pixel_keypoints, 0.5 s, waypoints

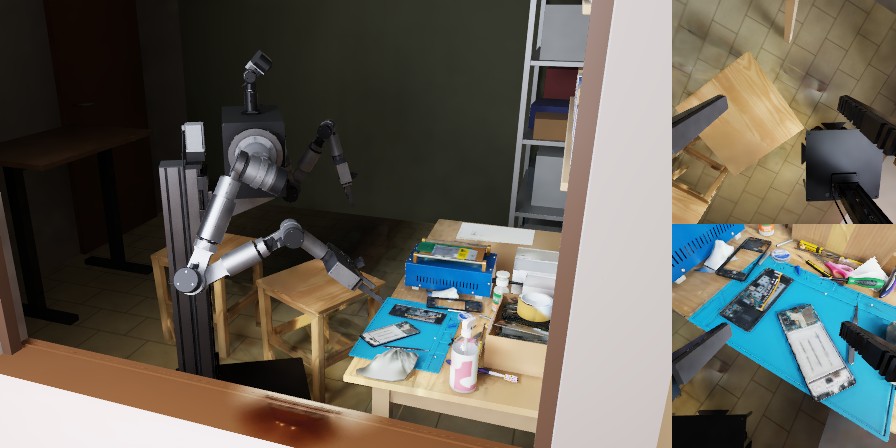R 110 190 1771, 75 58 32, 16 30 -94, 92. L 55 -98 2524, 26 90 35, 13 33 -94, 92. Base. Head 0 41. Camera 899, 0 -94 -34

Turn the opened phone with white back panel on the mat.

R507566500 L506422500 B509498529
